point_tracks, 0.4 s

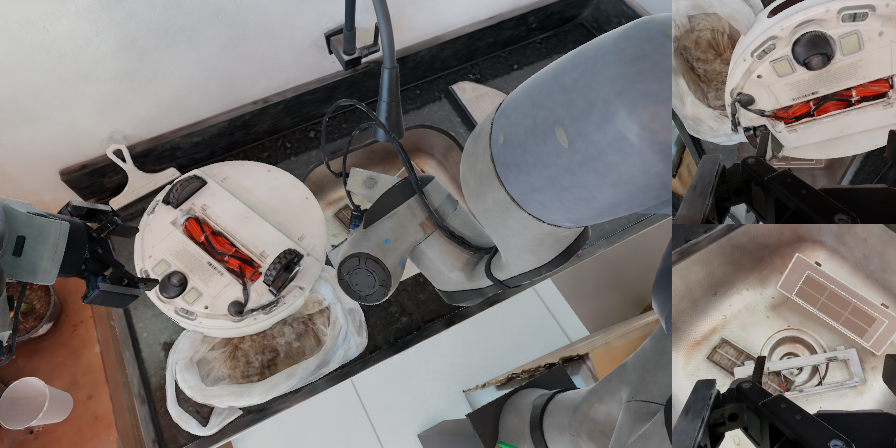R 115 -14 837, 24 -24 94, 95 23 -19, 87. L -274 50 619, 42 18 89, -49 -78 39, 88. Camera 947, 0 -43 -90
0: (387.4, 232.3, 0.724)
1: (368.6, 210.4, 0.847)
2: (422.6, 223.1, 0.827)
10: (63.7, 247.7, 0.512)
11: (134.1, 229.0, 0.639)
12: (157.8, 290.1, 0.598)

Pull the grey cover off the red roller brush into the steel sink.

0: (391.5, 234.3, 0.707)
1: (372.2, 209.2, 0.829)
2: (427.7, 223.0, 0.809)
10: (63.6, 247.7, 0.512)
11: (134.1, 228.9, 0.640)
12: (157.9, 290.2, 0.598)
